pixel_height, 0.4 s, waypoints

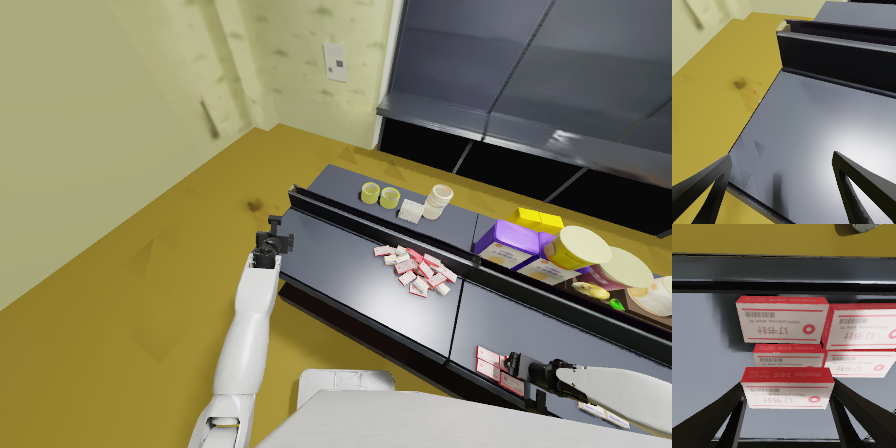R 599 847 19, 8 99 15, -90 1 44, 68. L -226 718 452, -6 61 79, 99 14 -3, 89. Base. Camera 896, 0 82 58, 100 0 0

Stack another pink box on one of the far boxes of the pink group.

R518370048499500500497 L279236178500500500499
